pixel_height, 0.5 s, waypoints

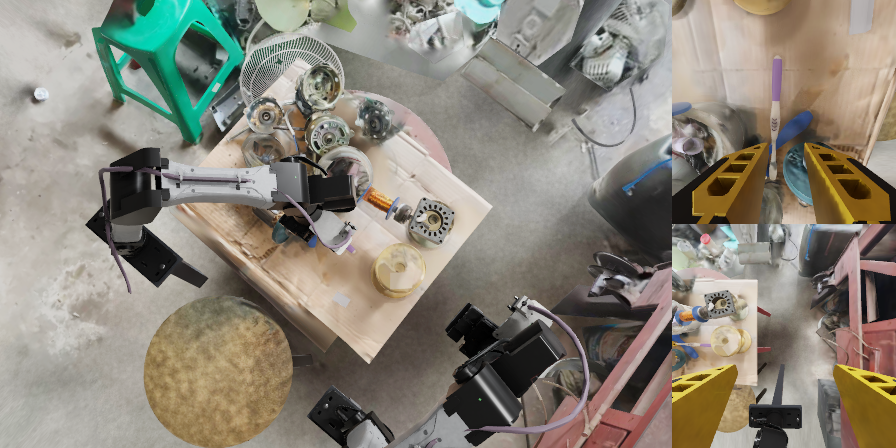R 260 1010 27, 28 89 36, 78 1 -63, 94. L -40 1228 261, 14 99 -6, -62 4 -78, 34. Camera 1304, 0 98 21, 100 0 0

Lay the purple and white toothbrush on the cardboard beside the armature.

R497337295500500500501 L321231070499511498499
